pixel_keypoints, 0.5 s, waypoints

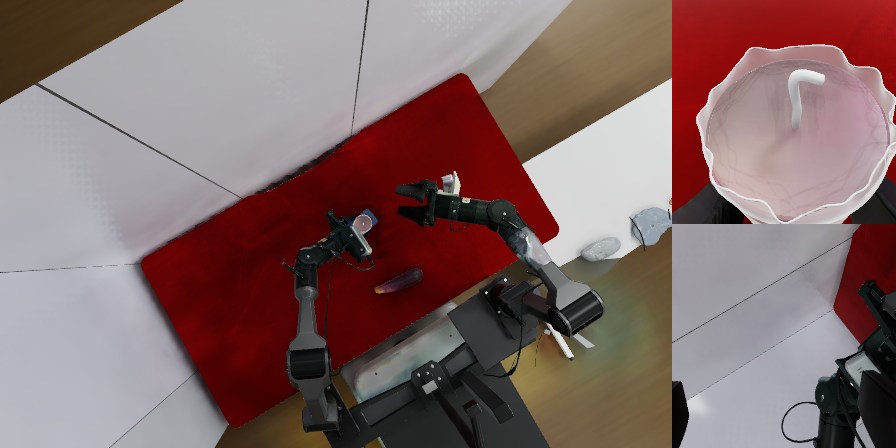R 159 -57 1087, -94 -16 29, 17 51 84, 83. L 74 3 1289, 67 -44 60, 57 82 -4, 48. Camera 1423, 0 -6 -100

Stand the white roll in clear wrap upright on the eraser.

R616476499565445496567483502 L498531514528507515523497513
